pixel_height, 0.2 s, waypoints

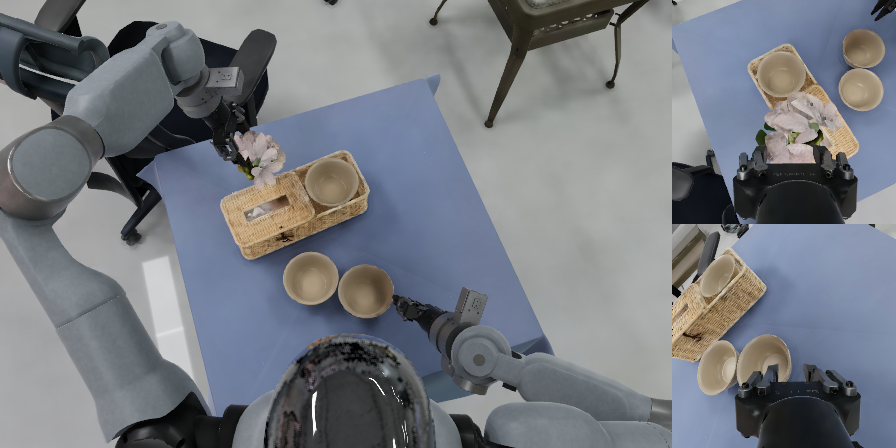R 130 1218 339, -32 78 53, 88 46 -14, 34. L -185 1076 608, 28 96 -3, -9 0 -100, 62. Camera 1307, -1 92 38, 100 1 0

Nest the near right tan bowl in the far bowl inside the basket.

R396298065499500500501 L247151231500500500494
